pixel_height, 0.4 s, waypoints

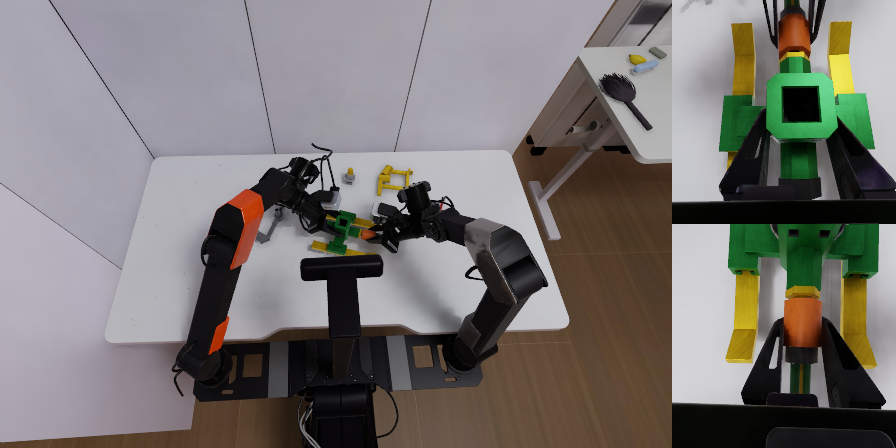R 102 848 440, -70 70 17, 25 3 97, 28. L 24 843 461, 77 60 -22, -26 -1 -96, 40. Camera 921, 1 87 49, 100 -1 0

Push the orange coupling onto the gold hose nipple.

R368235073499499501472 L342228077500500500460
